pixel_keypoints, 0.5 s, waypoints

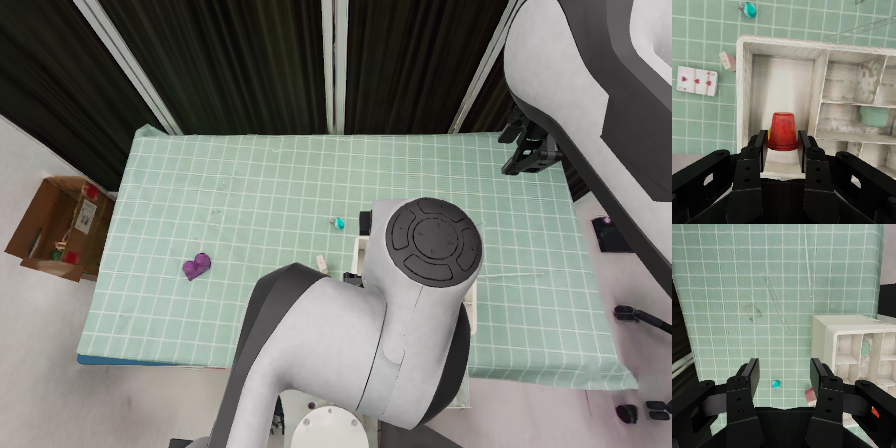R 252 -106 514, -1 38 93, -8 92 -38, 46. L 77 102 568, 2 28 96, 100 0 -3, 27. Camera 842, 1 -38 -93

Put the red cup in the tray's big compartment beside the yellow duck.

R723300500671360502676422498 L554570559550585548539584547
